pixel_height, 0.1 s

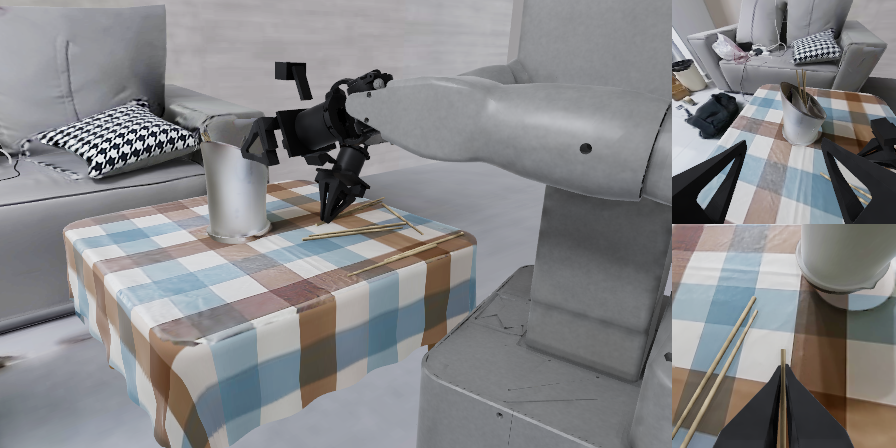R -19 314 950, -38 80 -47, -71 8 70, 5. L -105 141 770, -74 37 56, 61 3 79, 89. Camera 329, 0 33 94, 100 0 0

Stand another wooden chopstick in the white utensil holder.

R327206036501500499495
